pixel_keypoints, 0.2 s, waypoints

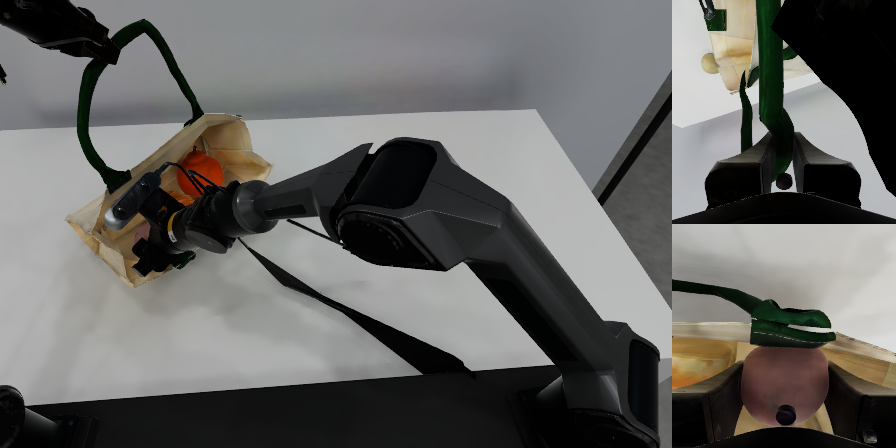R -288 26 663, -64 15 75, -46 71 -53, 52. L -297 -222 523, 27 6 96, -91 -32 27, 14. Camera 623, 0 -65 -76

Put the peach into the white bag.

R351509499341496504304554493 L171157500263239497275243504
